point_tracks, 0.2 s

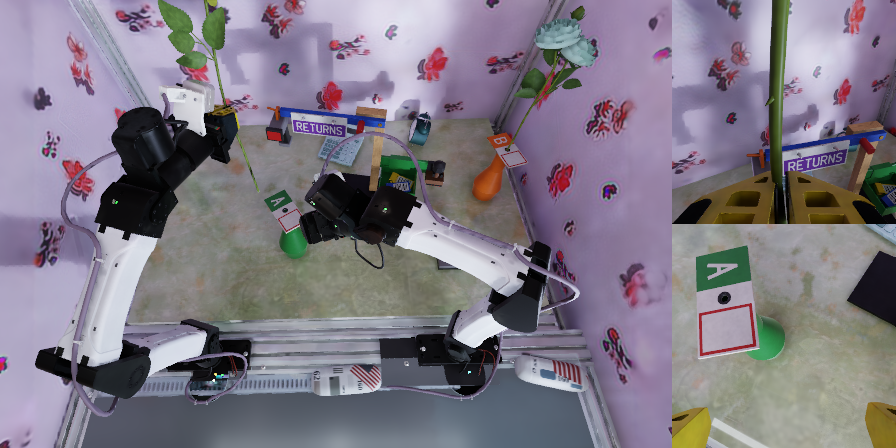R -17 -11 793, -34 -6 94, 89 -33 30, 78. L -194 -201 663, 42 -72 55, 91 35 -24, 4. Camera 942, -2 -51 -86
0: (348.4, 221.7, 0.680)
1: (307.2, 226.5, 0.778)
2: (348.0, 211.7, 0.807)
10: (185.4, 153.3, 0.596)
11: (234.1, 114.5, 0.660)
12: (222.9, 110.7, 0.665)

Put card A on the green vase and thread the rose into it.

0: (355.9, 222.0, 0.677)
1: (312.2, 222.1, 0.773)
2: (354.0, 211.0, 0.804)
10: (194.7, 158.2, 0.592)
11: (246.1, 120.0, 0.652)
12: (237.2, 116.1, 0.658)
